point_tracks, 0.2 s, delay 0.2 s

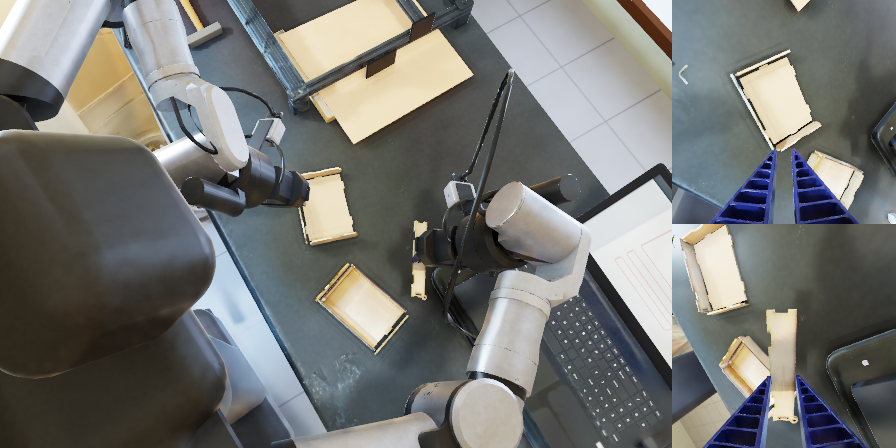R 148 61 962, -39 13 91, 92 11 38, 27. L -65 -39 980, 40 12 91, 91 5 -41, 16. Camera 1043, 0 -29 -96
0: (465.2, 254.3, 0.853)
1: (411.0, 258.6, 0.953)
2: (434.6, 260.9, 0.971)
10: (262.4, 189.8, 0.871)
11: (307.7, 202.1, 0.973)
12: (289.3, 201.4, 0.987)

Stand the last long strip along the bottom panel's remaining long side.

0: (441.8, 236.8, 0.860)
1: (387.6, 234.2, 0.957)
2: (407.3, 240.9, 0.975)
10: (252.1, 177.2, 0.863)
11: (305.3, 195.4, 0.954)
12: (288.5, 193.7, 0.973)
